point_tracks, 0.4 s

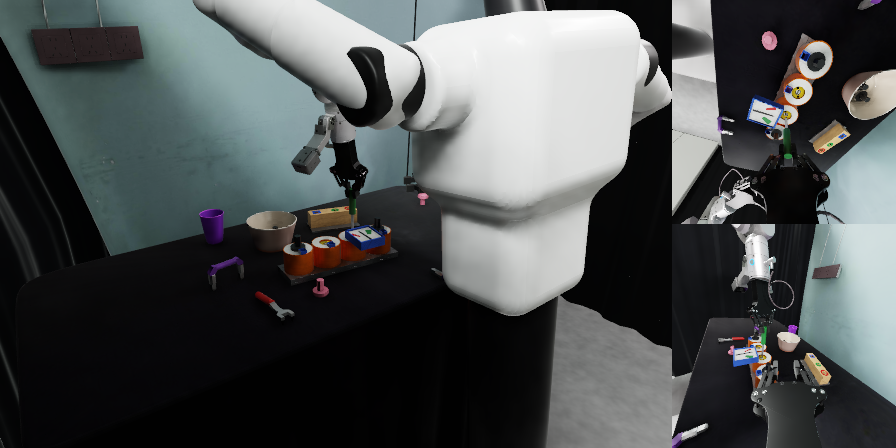R 185 -101 1149, -99 12 -4, -11 -55 83, 30. L 38 -74 1073, 16 81 57, -81 -22 55, 15. Camera 525, -1 -92 -39
0: (457.1, 177.8, 1.154)
1: (412.4, 188.4, 1.128)
2: (407.7, 178.8, 1.170)
10: (344.4, 145.9, 1.005)
11: (346.1, 191.0, 1.083)
12: (358.4, 193.8, 1.064)

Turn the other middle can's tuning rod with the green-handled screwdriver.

0: (457.1, 177.8, 1.154)
1: (412.5, 188.5, 1.128)
2: (407.6, 178.7, 1.170)
10: (344.4, 150.4, 1.010)
11: (348.6, 195.7, 1.083)
12: (355.7, 197.3, 1.072)
